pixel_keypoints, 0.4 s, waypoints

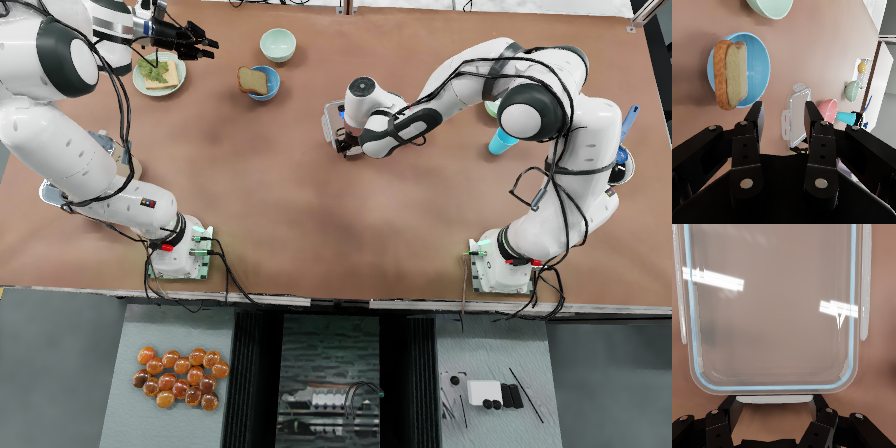R 66 -256 1226, -1 29 96, 98 -20 7, 69. L -390 -551 1078, 79 -1 62, 57 -35 -74, 39. Camera 1116, 1 -28 -96

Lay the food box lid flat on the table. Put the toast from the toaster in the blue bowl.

R520367499504397499532389500 L337222502380232505376250499
